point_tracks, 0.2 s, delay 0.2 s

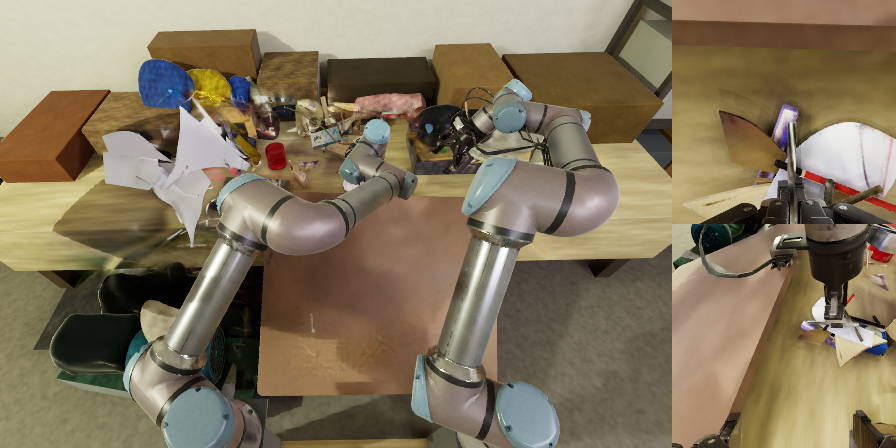R 349 -207 1136, -53 54 66, -23 -84 50, 88. L 127 -181 1267, 2 29 96, -100 0 3, 6. Camera 922, -2 -63 -78
0: (466.6, 138.1, 1.058)
1: (445.1, 175.1, 1.110)
2: (432.9, 151.5, 1.163)
10: (372.2, 161.5, 1.152)
11: (366.2, 176.2, 1.267)
12: (373.2, 176.2, 1.266)

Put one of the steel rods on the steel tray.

0: (466.6, 138.1, 1.058)
1: (445.1, 175.2, 1.110)
2: (432.9, 151.5, 1.163)
10: (372.5, 157.5, 1.139)
11: (367.2, 172.7, 1.254)
12: (372.6, 172.7, 1.253)
